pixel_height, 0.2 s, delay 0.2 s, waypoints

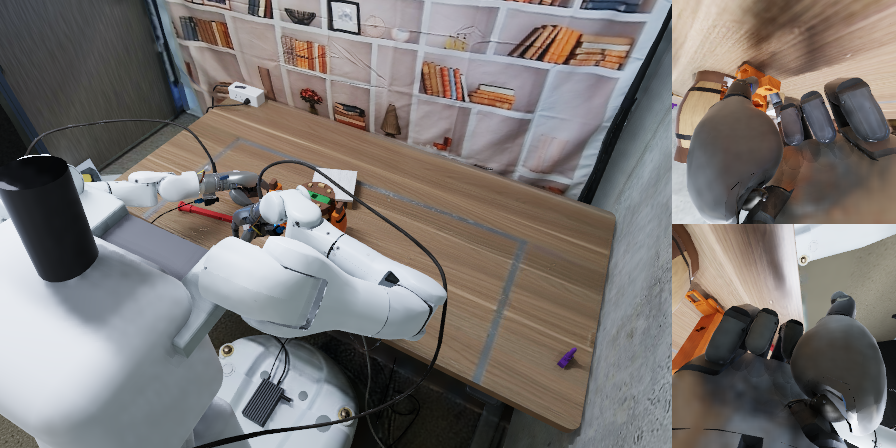R -242 881 723, -11 96 -27, 20 -24 -95, 61, tips -69 -128 233, -67 -203 232, -28 -136 138, -7 -141 132, 7 -152 120. L -199 919 915, 47 85 -23, 42 1 91, 17, tips -62 153 218, -62 182 219, -32 148 125, -15 158 120, 5 162 111. Camera 965, 0 73 68, 100 0 0

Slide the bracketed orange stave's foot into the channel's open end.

R242251084500500500502t500500500i500501500 L269209046500500500483i500500500m500500500l500500500
